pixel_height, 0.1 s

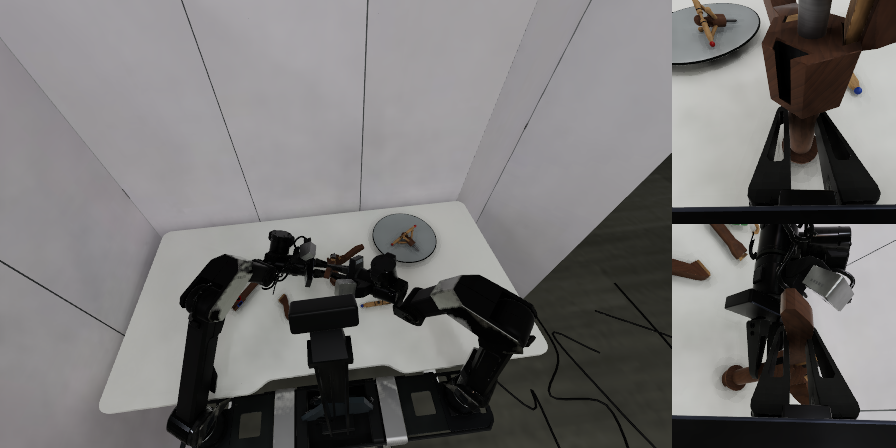R -36 649 408, -86 22 47, 13 -79 60, 16. L -34 737 460, 97 26 -1, -1 0 -100, 22. Camera 809, -3 75 66, 100 3 0

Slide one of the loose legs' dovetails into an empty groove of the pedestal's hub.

R331271156500500500484 L333271071500500500478
